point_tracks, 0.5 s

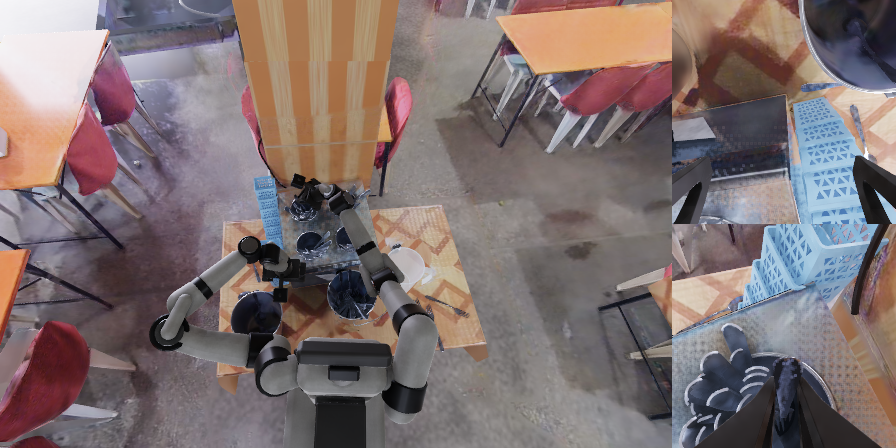R -132 -89 1303, -71 18 68, 19 -88 43, 14. L -168 183 1194, -2 49 87, -100 -3 -1, 89. Camera 1398, 2 -50 -87
0: (322.5, 192.0, 1.221)
1: (299.0, 203.7, 1.295)
2: (301.2, 195.9, 1.310)
10: (282.2, 264.5, 1.090)
11: (269.9, 278.0, 1.194)
12: (302.4, 278.8, 1.195)

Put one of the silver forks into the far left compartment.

0: (322.5, 193.6, 1.228)
1: (299.6, 204.5, 1.305)
2: (301.4, 198.1, 1.317)
10: (282.2, 264.5, 1.090)
11: (269.8, 278.0, 1.194)
12: (302.5, 278.8, 1.195)
